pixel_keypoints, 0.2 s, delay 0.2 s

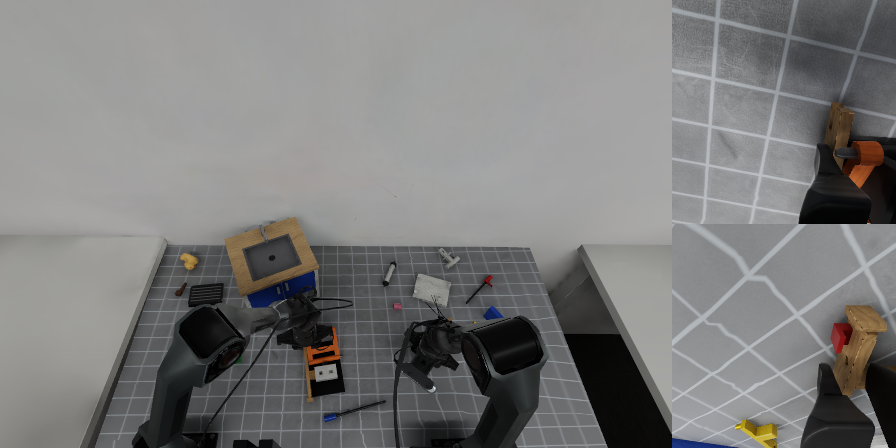R 244 343 932, 17 46 87, -77 -49 40, 29. L -79 326 950, 0 63 78, 99 -12 10, 19. Camera 965, 0 -63 -78

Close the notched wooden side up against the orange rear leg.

R594682500594697506588689494 L468653500475679499467681501
